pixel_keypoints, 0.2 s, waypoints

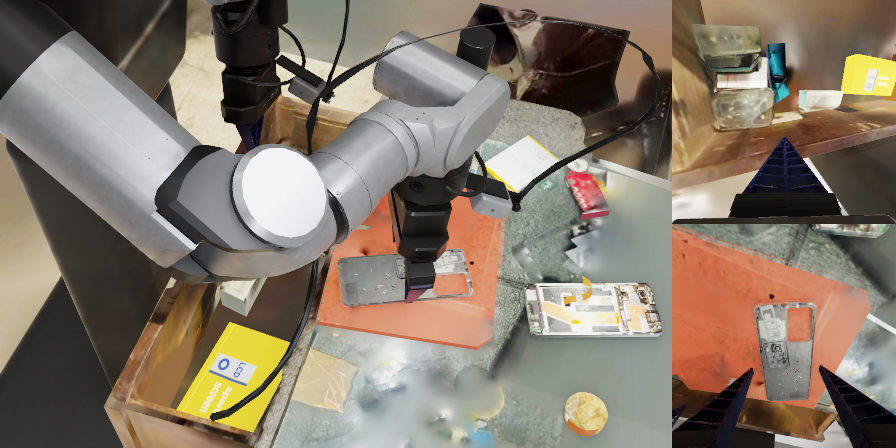R 84 52 1019, 0 63 78, 11 78 -62, 90. L -121 -106 1240, 5 82 57, -32 55 -77, 0. Camera 869, 0 -62 -78

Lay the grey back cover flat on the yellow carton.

R575468500561512499575617501 L405281501412397501417387501
